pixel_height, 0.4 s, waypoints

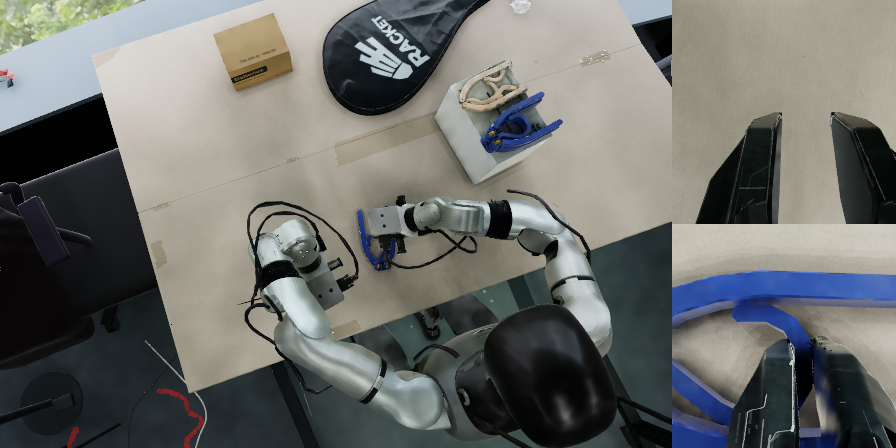R 85 930 151, -61 79 -11, -17 1 99, 8. L -26 869 38, 21 90 -39, -88 0 -48, 19. Camera 942, 0 98 18, 100 0 0

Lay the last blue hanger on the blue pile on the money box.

R395178144503540495492 L321287073500500500499
